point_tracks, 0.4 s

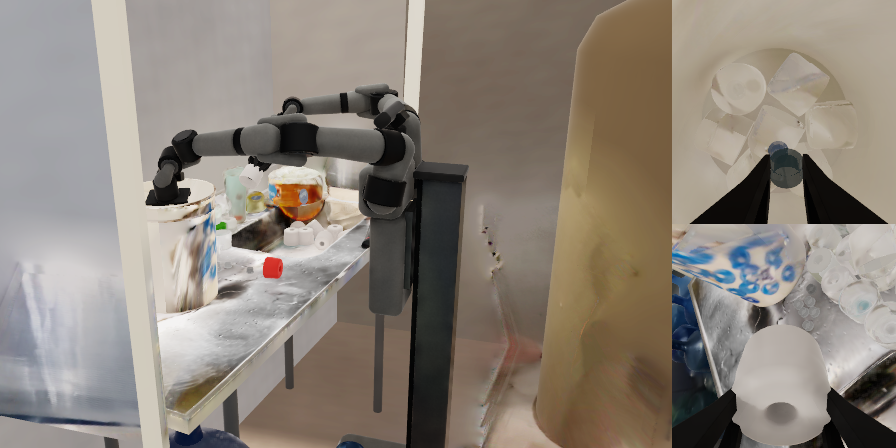R -246 -154 2056, -37 79 -49, -41 33 85, 44. L -411 2 1749, 5 81 59, 100 -4 -3, 20. Base. Camera 796, 0 -94 -34
0: (270.8, 143.5, 2.115)
1: (257.3, 168.4, 2.029)
2: (250.6, 176.9, 2.084)
10: (165.4, 185.3, 1.679)
11: (182.5, 224.7, 1.748)
12: (166.9, 225.3, 1.749)
base: (0.000, 0.000, 0.000)

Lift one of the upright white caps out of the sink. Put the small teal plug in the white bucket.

0: (270.7, 143.5, 2.115)
1: (256.6, 169.2, 2.034)
2: (251.2, 176.0, 2.078)
10: (166.9, 203.5, 1.694)
11: (180.5, 241.9, 1.764)
12: (171.6, 242.3, 1.764)
